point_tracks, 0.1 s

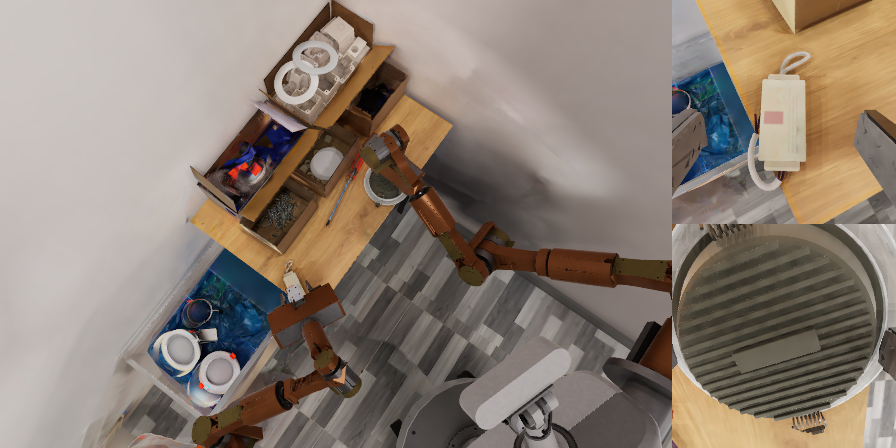R 135 -117 1329, 1 23 97, 75 64 -16, 84. L -96 161 1206, -27 -34 90, 89 -45 10, 58. Camera 1295, -1 -24 -97
0: (392.0, 162.9, 1.212)
1: (372.5, 166.6, 1.337)
2: (403.0, 191.7, 1.320)
10: (306.9, 317.7, 1.098)
11: (310.3, 284.4, 1.210)
12: (280.9, 299.7, 1.202)

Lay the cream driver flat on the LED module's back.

10: (306.8, 317.7, 1.098)
11: (310.3, 284.3, 1.210)
12: (280.8, 299.7, 1.202)
